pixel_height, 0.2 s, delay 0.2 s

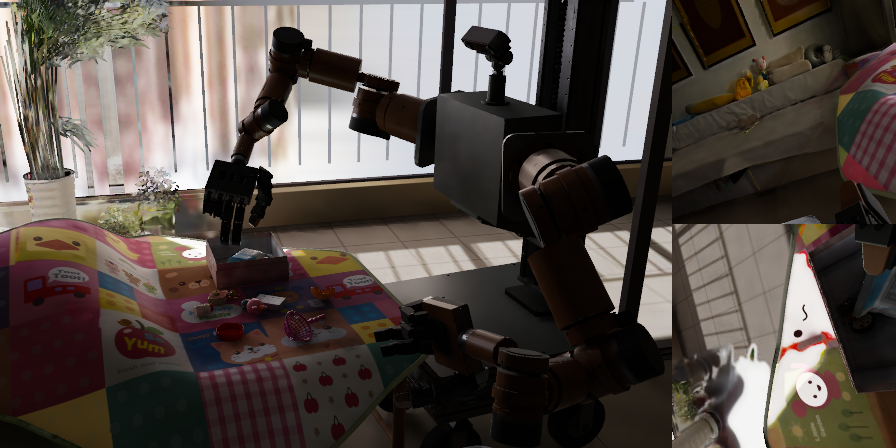R -262 727 1954, 8 95 31, 69 -28 67, 76, tips -94 -67 154, -121 -146 153, -97 -165 152, -37 -90 43, -19 -109 34. L 103 743 1212, -85 40 -33, -47 -31 83, 151, tips -95 46 167, -184 208 114, -159 232 111, -37 91 42, -19 109 34. Camera 843, 0 34 94, 100 0 0

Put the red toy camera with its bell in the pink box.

R237230127493499508499t500500500i501501500m501501500r500500500l500500500 Lt500500500i500500500m500500500r500500499l500500500
